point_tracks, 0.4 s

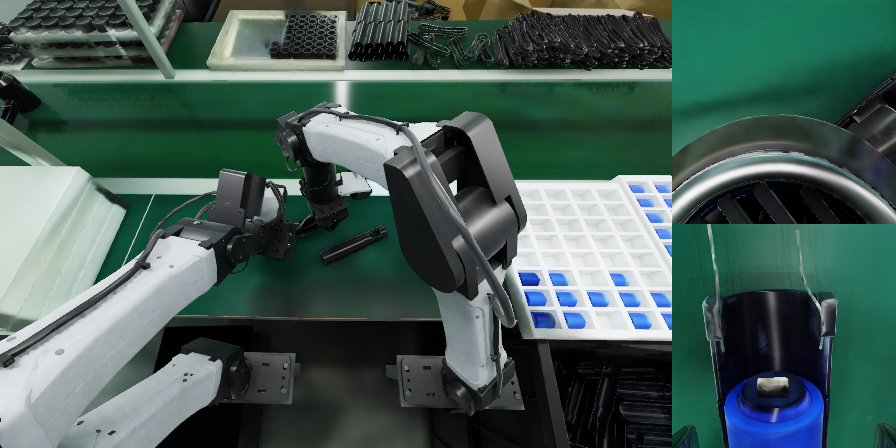R -23 -18 600, 3 49 87, 43 78 -45, 60. L -131 21 565, 10 -2 99, 98 16 -10, 74. Camera 574, -2 -46 -89
0: (321.3, 182.7, 0.495)
1: (318.6, 202.7, 0.618)
2: (333.0, 229.8, 0.582)
10: (250.6, 237.8, 0.446)
11: (295.7, 237.4, 0.560)
12: (253.3, 230.0, 0.569)

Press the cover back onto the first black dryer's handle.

0: (334.3, 182.4, 0.445)
1: (328.0, 203.5, 0.568)
2: (344.5, 233.8, 0.533)
10: (250.7, 247.3, 0.456)
11: (285.1, 248.2, 0.573)
12: (261.7, 244.2, 0.578)
